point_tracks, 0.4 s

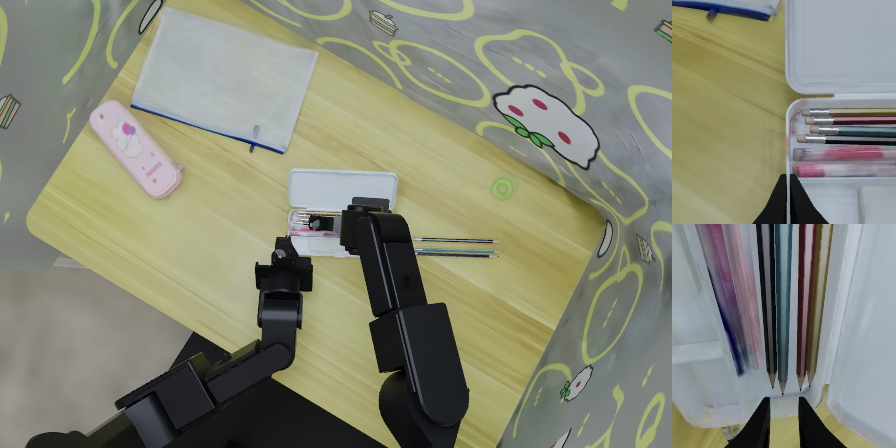R 78 3 1246, 25 -3 97, 7 -100 -4, 16. L -91 34 1257, 2 -73 68, 100 4 1, 2. Camera 1278, 0 -10 -99
0: (364.8, 227.6, 1.130)
1: (377.4, 235.3, 1.247)
2: (378.7, 215.9, 1.246)
10: (282.7, 293.5, 1.176)
11: (293.4, 242.3, 1.257)
12: (281.9, 241.8, 1.257)

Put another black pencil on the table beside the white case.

0: (362.2, 230.4, 1.141)
1: (375.0, 238.2, 1.258)
2: (376.2, 218.0, 1.256)
10: (282.4, 293.6, 1.177)
11: (292.6, 242.9, 1.259)
12: (282.0, 242.4, 1.259)
